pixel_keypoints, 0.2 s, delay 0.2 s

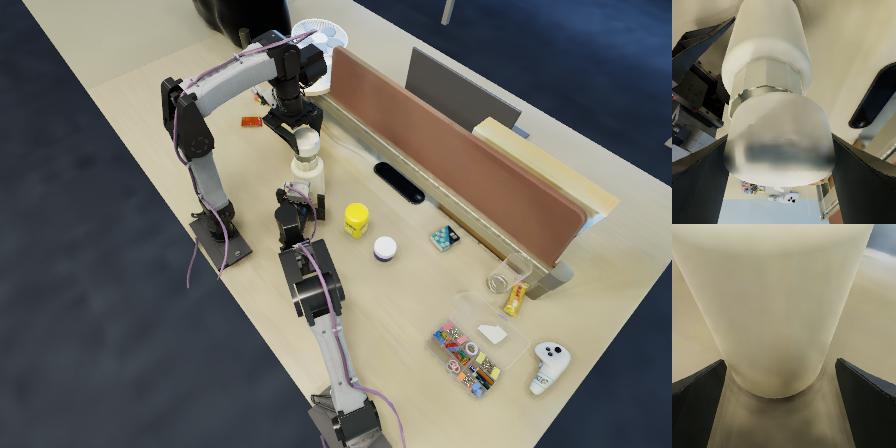R -85 -87 1021, 20 -81 55, 98 16 -13, 87. L -82 -221 893, 3 47 88, 69 -65 33, 73. Camera 877, -1 -51 -86

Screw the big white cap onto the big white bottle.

R463499508455448507490455507 L463322495476367487462384502
